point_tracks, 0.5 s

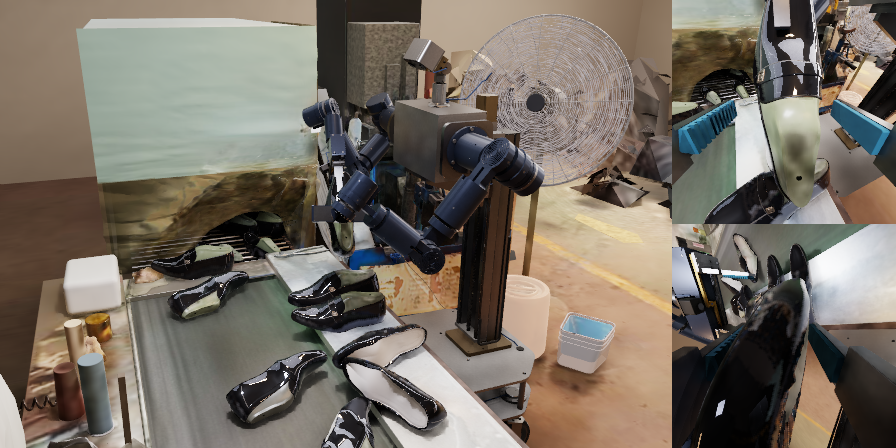R 9 -95 1841, 7 92 -38, -7 39 92, 53. L 14 -23 1749, -1 3 100, 100 0 1, 92. Camera 836, 0 -94 -34
0: (336.2, 158.0, 1.887)
1: (340.0, 187.4, 1.808)
2: (338.2, 197.8, 1.875)
10: (341.7, 214.1, 1.629)
11: (360.3, 216.0, 1.749)
12: (321.6, 216.1, 1.748)

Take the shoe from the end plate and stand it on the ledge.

0: (336.2, 158.0, 1.887)
1: (339.4, 190.4, 1.826)
2: (338.7, 195.0, 1.856)
10: (341.5, 214.7, 1.672)
11: (359.7, 216.5, 1.792)
12: (321.9, 216.5, 1.791)
